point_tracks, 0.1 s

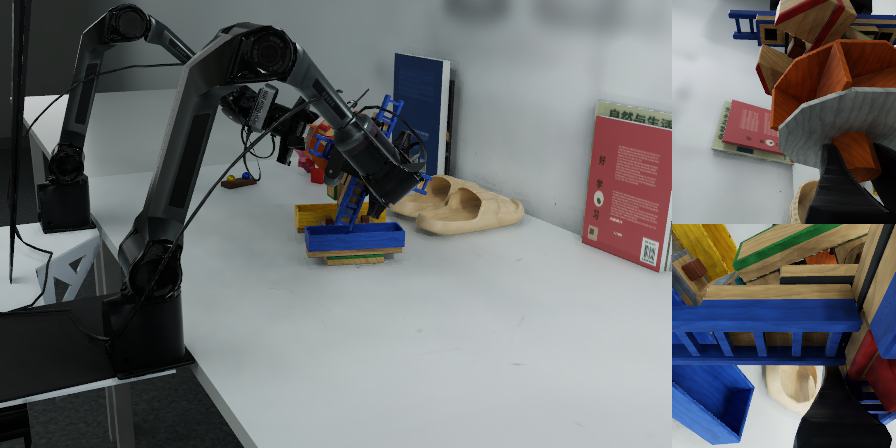R 85 -86 1238, 6 -13 99, 37 -92 -15, 31. L -19 -151 1370, 76 37 -54, -37 92 12, 24. Camera 451, 1 -95 -30
0: (388.9, 176.2, 1.119)
1: (382.7, 185.7, 1.242)
2: (394.6, 156.4, 1.234)
10: (277.1, 119.3, 1.435)
11: (320.6, 150.9, 1.373)
12: (329.6, 127.9, 1.368)

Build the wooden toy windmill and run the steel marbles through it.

0: (388.6, 172.8, 1.125)
1: (384.7, 173.3, 1.245)
2: (389.5, 161.9, 1.242)
10: (277.0, 119.3, 1.435)
11: (323.1, 144.6, 1.372)
12: (327.1, 134.2, 1.369)
